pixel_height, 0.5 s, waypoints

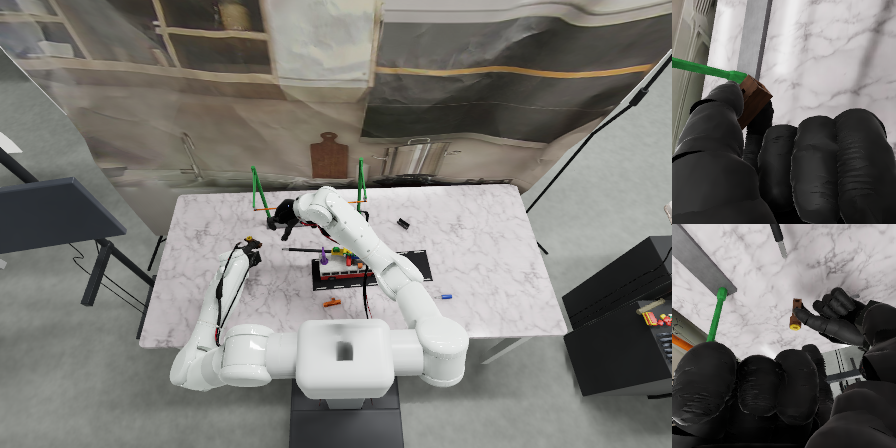R -209 1060 621, -28 83 -49, 61 -23 -75, 48, tips -11 -131 203, -15 -179 194, -12 -132 120, 20 -127 119, 24 -145 107. L -335 1229 672, 36 15 92, -28 96 -5, 13, tips -6 147 204, -3 161 189, -15 134 118, 3 130 110, 11 131 104. Camera 1382, -2 85 52, 100 2 0

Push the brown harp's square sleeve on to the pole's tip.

R282232322500500500502i500501500r500500500 L267246146507472477487t500500500i500500500r500500500
